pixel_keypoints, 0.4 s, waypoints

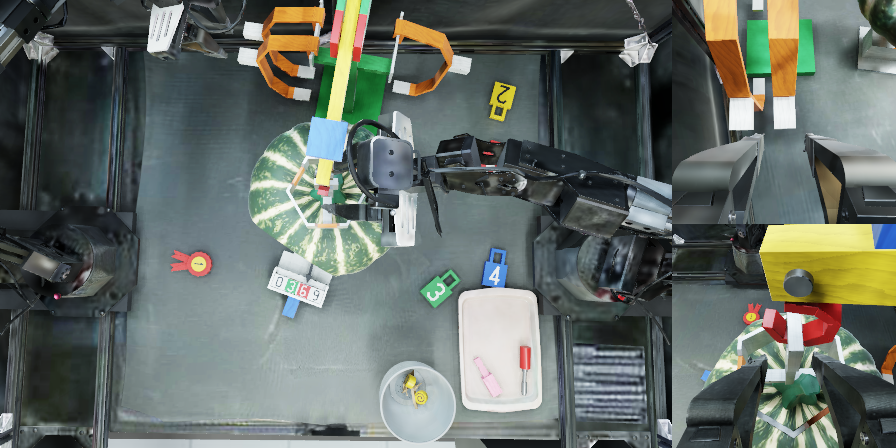R -8 -43 556, -86 6 50, -1 -100 9, 35. L -176 -287 689, 52 19 83, -20 97 -10, 32. Camera 853, 0 -9 -100

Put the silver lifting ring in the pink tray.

R587430471491480464492408465 L323156500384252500392202500
